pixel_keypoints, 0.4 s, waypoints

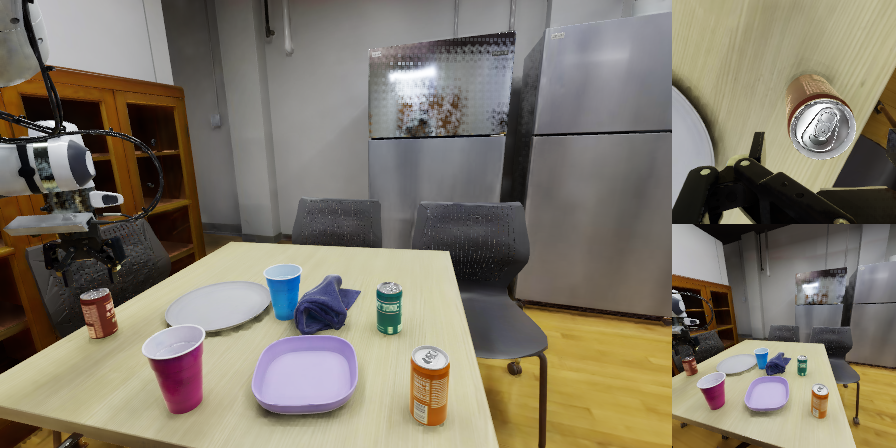R -544 135 734, 4 97 25, -99 7 -12, 88. Camera 427, -4 -97 -26

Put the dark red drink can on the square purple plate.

R251543519289614518238622519
